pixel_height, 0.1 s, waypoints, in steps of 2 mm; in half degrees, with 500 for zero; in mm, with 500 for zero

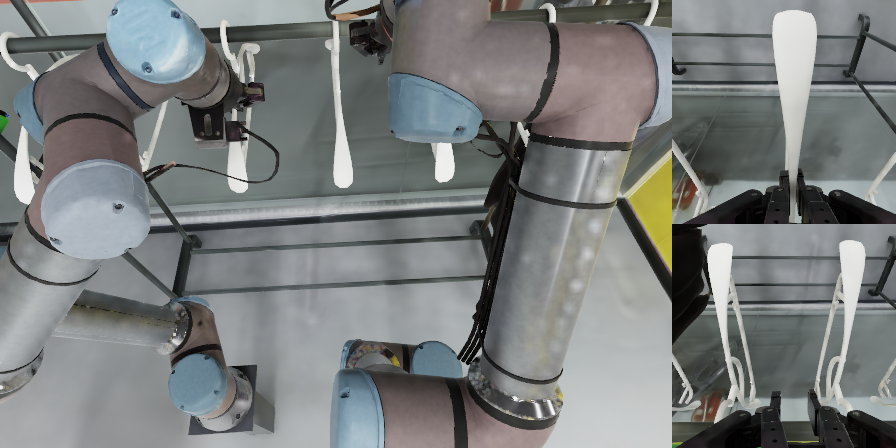R 77 335 521, -3 77 64, -100 0 -5, 28. L -185 432 531, -3 77 64, -100 0 -6, 8. Camera 1630, -2 84 54, 100 2 0

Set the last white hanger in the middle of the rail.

R392053647500500500499 L233101604500500500520
